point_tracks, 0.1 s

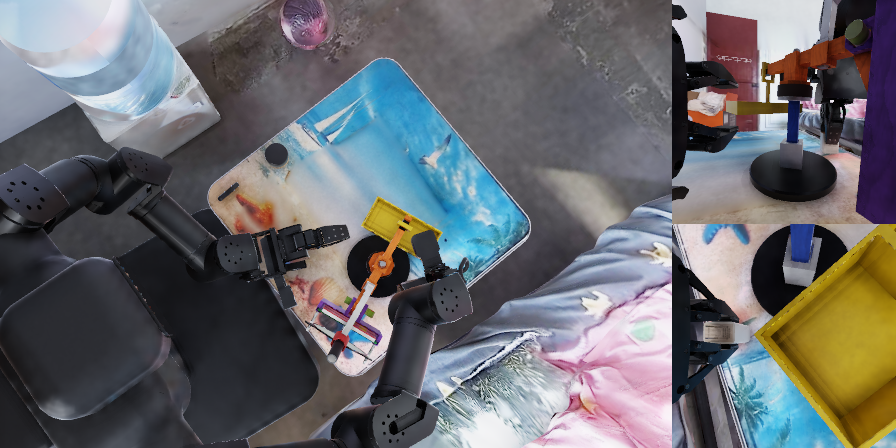R 212 155 1451, -1 11 99, 94 -32 5, 25. L 18 18 1395, 97 -24 4, -1 12 99, 50. Camera 1497, 0 -12 -99
0: (439.0, 292.3, 1.332)
1: (420.6, 295.9, 1.450)
2: (439.4, 289.3, 1.453)
10: (290.4, 245.8, 1.390)
11: (343.8, 234.1, 1.429)
12: (344.5, 230.5, 1.360)

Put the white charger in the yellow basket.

0: (439.4, 292.1, 1.325)
1: (426.1, 293.9, 1.444)
2: (434.4, 291.0, 1.445)
